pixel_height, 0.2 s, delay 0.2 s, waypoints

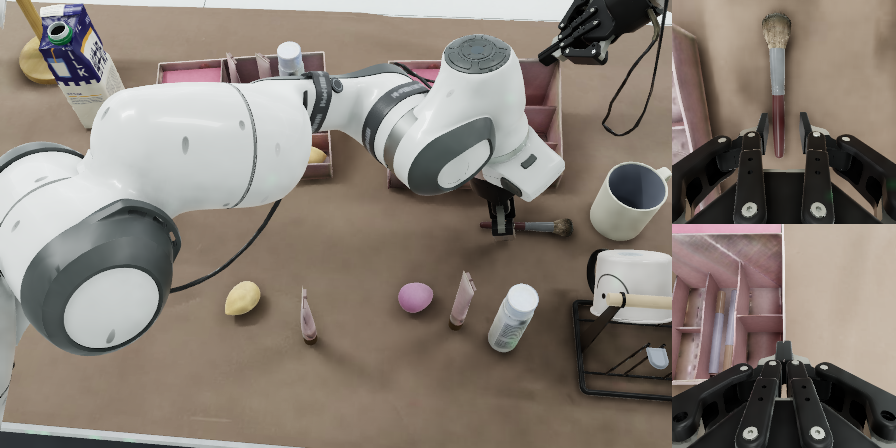R 294 745 721, -64 77 2, 3 0 100, 3. L 217 844 485, 26 96 -6, -10 -3 -99, 33. Camera 863, -3 86 50, 100 4 0

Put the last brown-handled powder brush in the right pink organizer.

R549057117500499500497 L506223015504500500499
